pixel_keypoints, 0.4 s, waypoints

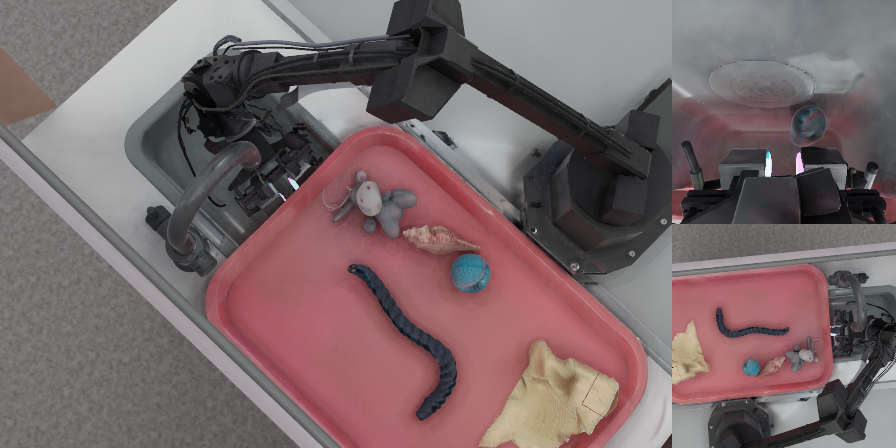R -48 -30 893, 53 71 46, 74 -65 16, 17. Camera 909, 0 -21 -98

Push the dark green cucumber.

R394344507445480506467452505
